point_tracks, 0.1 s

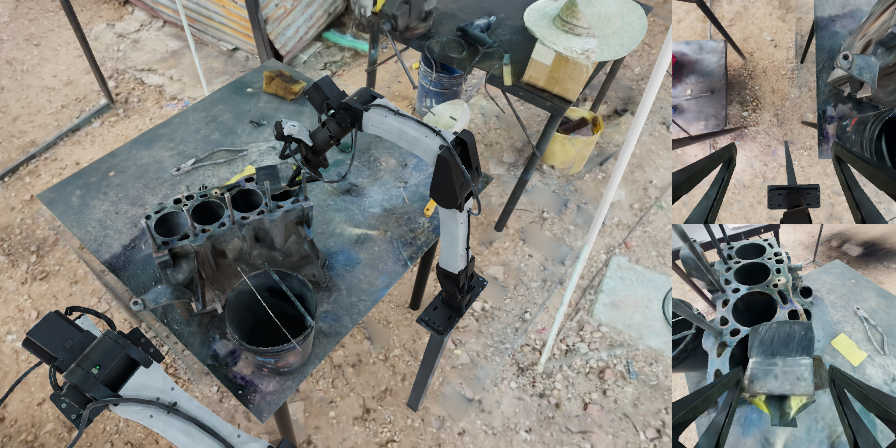R -111 -128 1108, -73 56 38, -26 -75 60, 90. L -355 244 758, -35 31 88, 66 -59 47, 98. Camera 1052, 0 -63 -78
0: (325.8, 136.1, 1.062)
1: (293.2, 185.4, 1.075)
2: (283.6, 153.0, 1.141)
10: (107.2, 375.7, 0.652)
11: (144.0, 351.1, 0.786)
12: (78.7, 406.3, 0.730)

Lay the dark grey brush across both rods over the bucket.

0: (329.1, 138.9, 1.067)
1: (294.4, 186.7, 1.073)
2: (285.0, 154.6, 1.141)
10: (107.1, 375.6, 0.652)
11: (143.9, 351.0, 0.786)
12: (78.5, 406.2, 0.730)
